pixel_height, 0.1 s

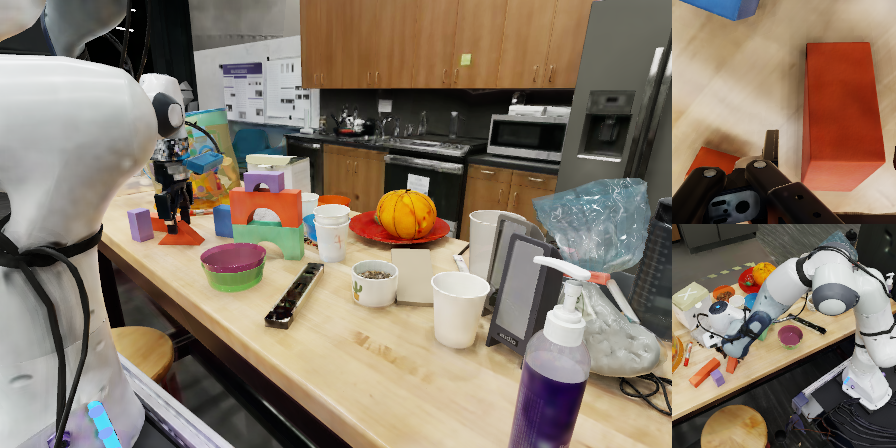R -382 304 877, 0 100 0, -6 0 -100, 67. Camera 345, 0 32 95, 100 1 0

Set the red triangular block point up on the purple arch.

R180231029500500500499
